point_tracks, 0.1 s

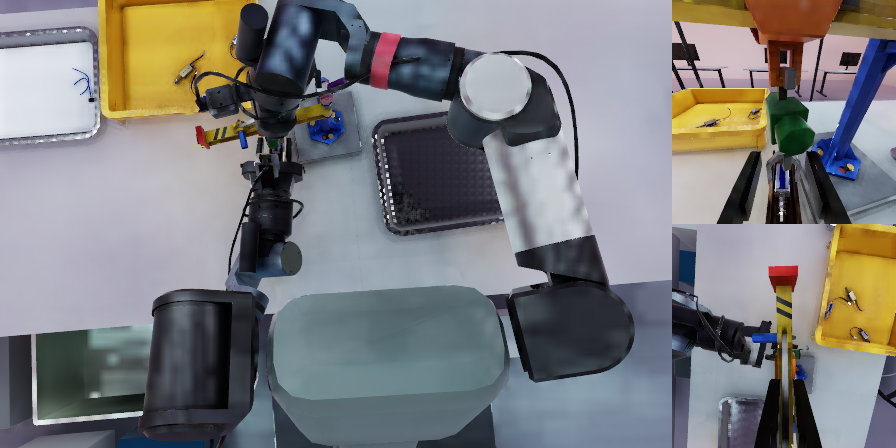R -121 -189 908, -26 17 95, -22 -97 11, 9. L -125 -168 1074, 3 -97 23, 100 3 -1, 44. Camera 1138, 0 -11 -99
0: (276.5, 85.6, 0.794)
1: (267.9, 122.9, 0.906)
2: (264.4, 106.9, 0.910)
10: (271.7, 198.3, 1.046)
11: (290.7, 142.5, 1.073)
12: (259.4, 141.7, 1.074)

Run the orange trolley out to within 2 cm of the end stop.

0: (276.4, 85.5, 0.794)
1: (267.9, 122.8, 0.906)
2: (264.5, 107.0, 0.910)
10: (272.6, 199.0, 1.041)
11: (290.0, 141.8, 1.065)
12: (258.5, 141.8, 1.065)
